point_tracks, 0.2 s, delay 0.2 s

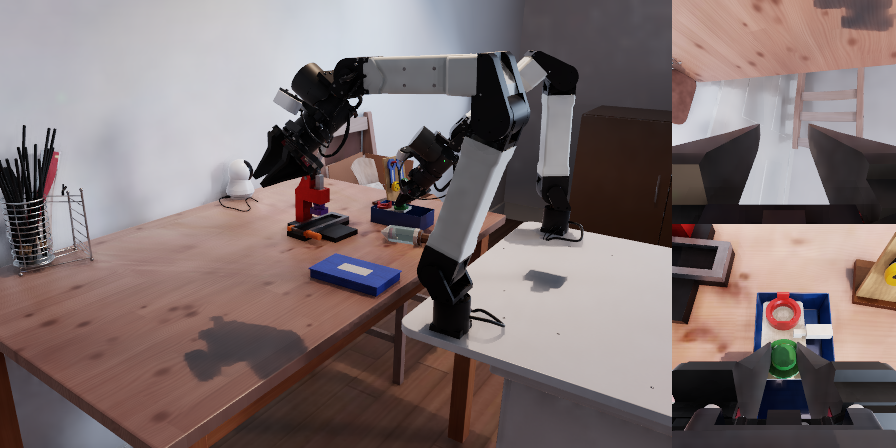R 170 -57 1505, -53 60 60, 57 -27 77, 24. L -123 -78 977, -73 69 -5, 45 43 -78, 35. Camera 502, 1 -94 -33
0: (430.0, 172.1, 1.433)
1: (397.0, 204.3, 1.488)
2: (405.1, 200.1, 1.522)
10: (314.9, 129.6, 0.983)
11: (269.3, 183.9, 0.955)
12: (257.6, 172.0, 0.999)

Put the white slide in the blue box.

0: (429.8, 178.0, 1.435)
1: (399.3, 208.9, 1.499)
2: (403.1, 207.0, 1.515)
10: (314.9, 129.5, 0.983)
11: (269.5, 183.9, 0.955)
12: (257.6, 171.8, 0.999)
